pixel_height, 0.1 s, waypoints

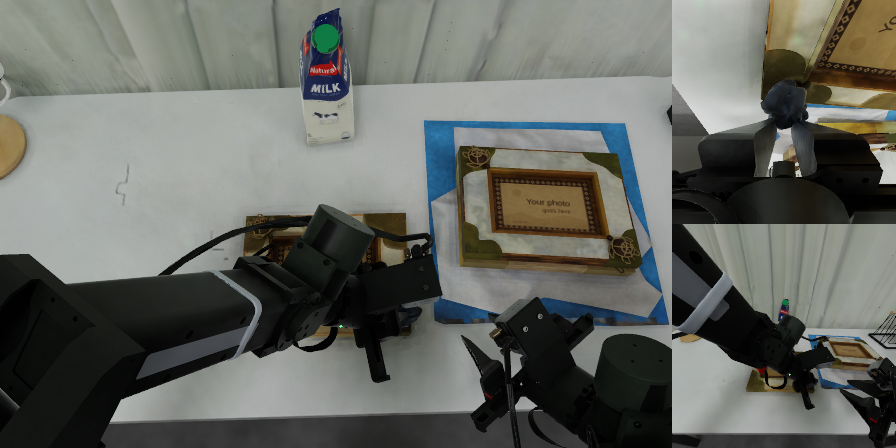R 160 622 162, -52 52 67, -79 -1 -61, 42. L 66 645 198, 62 77 15, -18 -5 98, 13. Camera 702, -2 90 44, 100 2 0

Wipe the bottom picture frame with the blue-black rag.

R483333079501499501499 L358278068498498501487
